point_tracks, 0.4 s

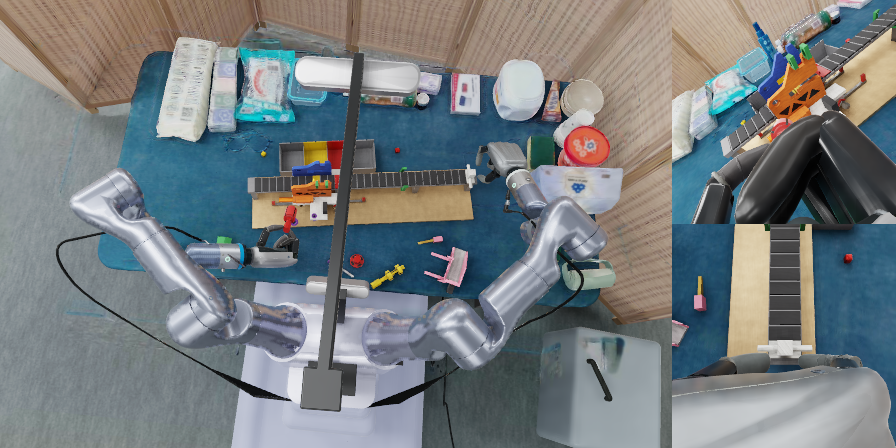R 382 -143 1273, -49 27 83, -5 -96 29, 27, tips -11 99 118, -23 129 134, -28 81 85, -45 82 78, -63 85 73. L -123 13 1183, 20 -70 69, 80 52 30, 15, tips -6 94 116, 14 114 144, 16 84 79, 34 89 74, 51 87 66. Camera 1304, 0 -29 -96
0: (516.0, 152.5, 1.174)
1: (480.9, 178.6, 1.266)
2: (478.5, 162.2, 1.280)
3: (-0.011, 0.099, 0.118)
4: (-0.023, 0.129, 0.134)
5: (-0.028, 0.081, 0.085)
6: (-0.045, 0.082, 0.078)
7: (-0.063, 0.085, 0.073)
10: (272.0, 266.1, 1.101)
11: (292.1, 232.9, 1.189)
12: (280.3, 225.5, 1.178)
13: (-0.006, 0.094, 0.116)
14: (0.014, 0.114, 0.144)
15: (0.016, 0.084, 0.079)
16: (0.034, 0.089, 0.074)
17: (0.051, 0.087, 0.066)

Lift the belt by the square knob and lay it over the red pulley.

0: (516.0, 151.9, 1.172)
1: (480.8, 179.0, 1.264)
2: (478.2, 160.5, 1.279)
3: (-0.011, 0.100, 0.117)
4: (-0.023, 0.128, 0.134)
10: (289.8, 274.6, 1.114)
11: (304.0, 230.9, 1.174)
12: (296.9, 227.9, 1.166)
